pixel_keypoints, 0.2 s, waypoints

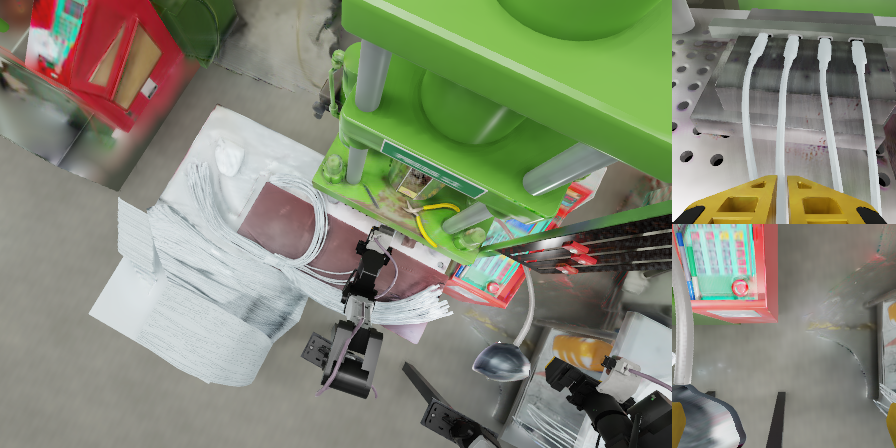R 525 325 759, 20 -26 94, 88 46 -6, 94. L 132 22 1057, 32 -75 58, 94 35 -6, 3. Camera 1107, 0 -16 -99

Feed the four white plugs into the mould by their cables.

R771789500 L533559501546512501541510501
